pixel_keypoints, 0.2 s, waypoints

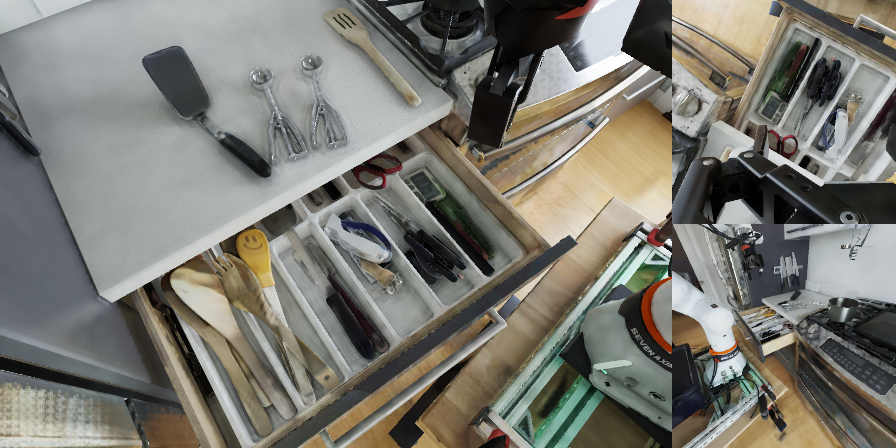R 165 -113 407, 22 33 92, -47 86 -19, 88. Camera 591, 0 -45 -89

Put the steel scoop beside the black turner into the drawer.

R668172558672258540626381544
